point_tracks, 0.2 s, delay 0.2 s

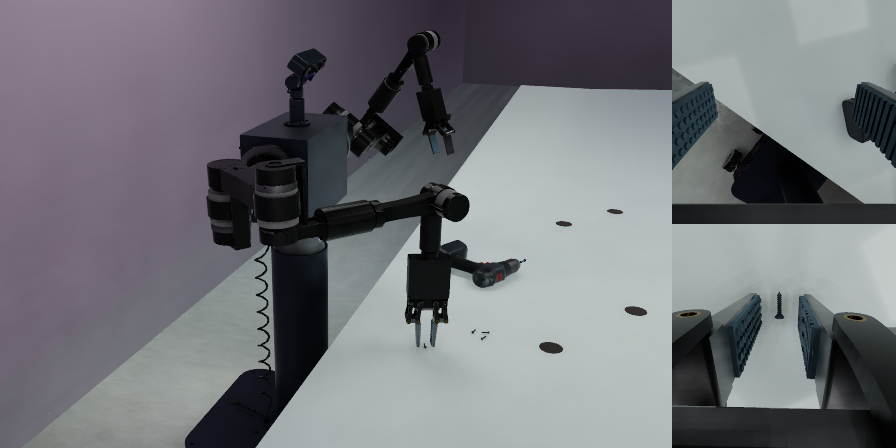R 207 265 1696, 0 94 34, 100 -1 2, 25. L 339 -221 2311, 27 94 22, 33 12 -93, 84. Base. Camera 853, 0 -94 -34
0: (427.7, 291.8, 1.654)
1: (415.6, 339.0, 1.695)
2: (435.2, 338.8, 1.696)
10: (434.5, 117.0, 2.285)
11: (451.7, 154.4, 2.262)
12: (436.1, 153.4, 2.360)
base: (0.000, 0.000, 0.000)

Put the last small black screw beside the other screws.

0: (427.6, 294.0, 1.656)
1: (418.8, 341.0, 1.697)
2: (431.8, 340.9, 1.698)
10: (434.4, 117.0, 2.285)
11: (451.7, 154.4, 2.263)
12: (436.1, 153.4, 2.360)
